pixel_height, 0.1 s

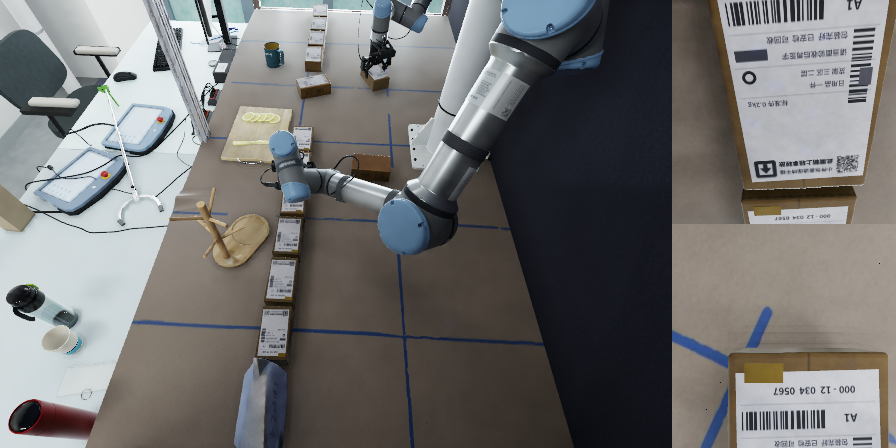R 200 953 1532, 0 100 0, -93 -1 -37, 85. L -132 922 864, 2 88 48, -100 0 4, 87. Camera 1003, 1 82 57, 100 -1 0

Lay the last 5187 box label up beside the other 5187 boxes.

R375074060500500500459 L296173081500500500501
